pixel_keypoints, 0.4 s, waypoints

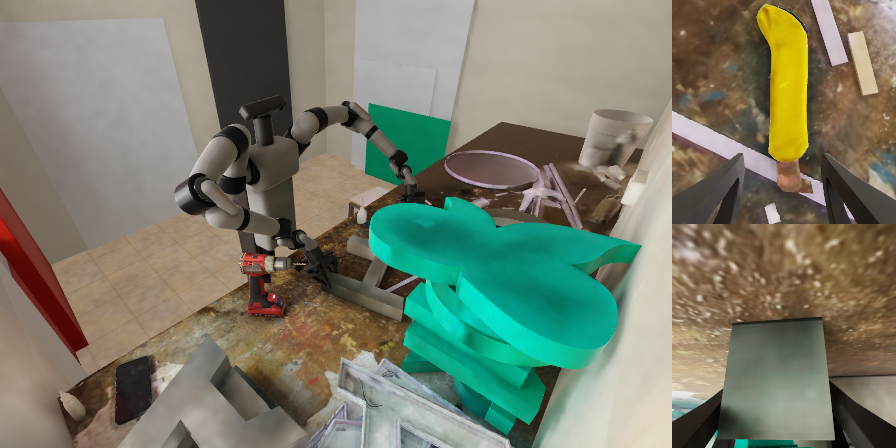R -13 191 1092, 52 83 20, 52 -49 70, 48. L 325 -33 1388, 5 100 -1, -100 5 -8, 49. Camera 804, 0 -83 -56

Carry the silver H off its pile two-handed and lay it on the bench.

R477542500494589514498582486 L575462501566505501585504501
